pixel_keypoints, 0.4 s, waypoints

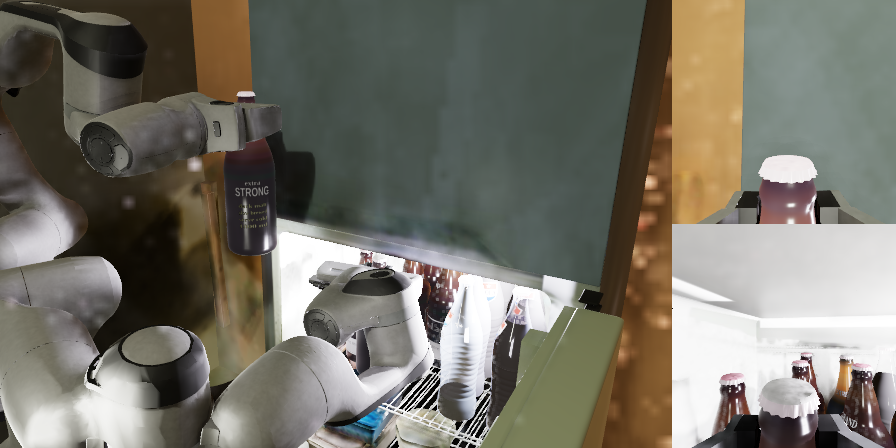R 86 91 1080, 39 -26 88, 92 12 -37, 29. L -148 -188 880, 48 -35 81, 88 15 -46, 29. Camera 684, 0 -95 -31

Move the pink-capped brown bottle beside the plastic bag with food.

R535590521570561493578565497 L361350500416329507406329492
